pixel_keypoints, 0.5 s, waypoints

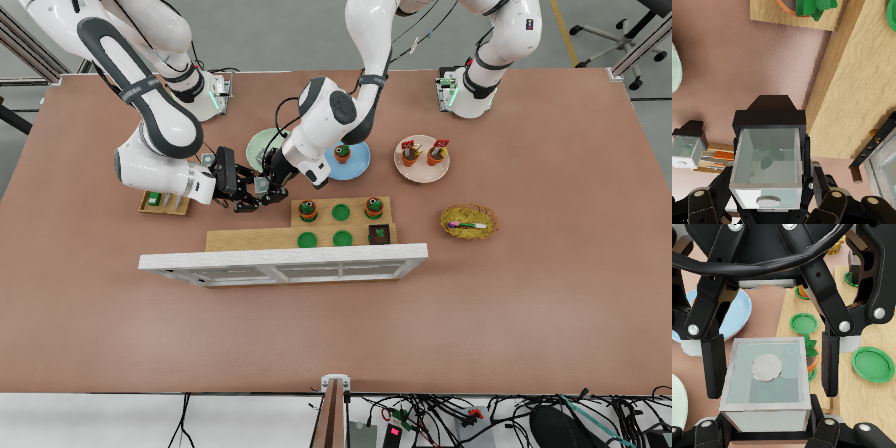R -209 -90 847, 72 10 69, 19 92 -33, 61. L -203 -102 809, -62 38 69, 19 92 -34, 69. Camera 935, -2 -33 -94

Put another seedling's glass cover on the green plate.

R390443500428440497431470503 L450413500431468499428423502
